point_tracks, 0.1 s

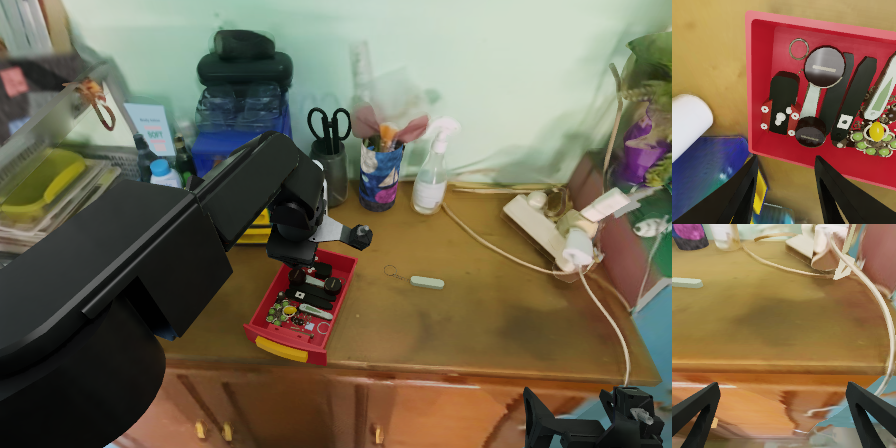R 309 233 517, 4 -39 92, 100 3 -3, 99. L -61 45 623, -8 51 86, -20 84 -51, 44. Camera 550, -1 -69 -72
0: (626.0, 490.6, 0.407)
1: (522.3, 396.7, 0.519)
2: (613.0, 400.2, 0.515)
10: (297.4, 212.2, 0.520)
11: (292.8, 269.6, 0.607)
12: (302.8, 234.9, 0.640)

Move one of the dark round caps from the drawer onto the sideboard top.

10: (297.8, 218.5, 0.524)
11: (293.0, 275.8, 0.610)
12: (303.1, 240.9, 0.643)
